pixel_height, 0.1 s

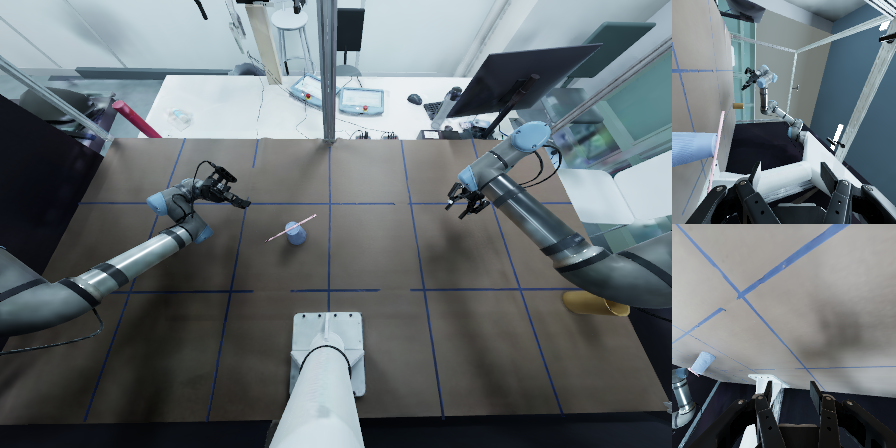R 470 664 299, -49 64 -59, 84 18 -50, 60. L -321 575 312, 88 -35 -33, -33 -94 12, 87. Camera 818, 1 94 35, 100 -1 0

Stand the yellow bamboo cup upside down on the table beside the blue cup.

R490223159507486497501 L240197244500500500499
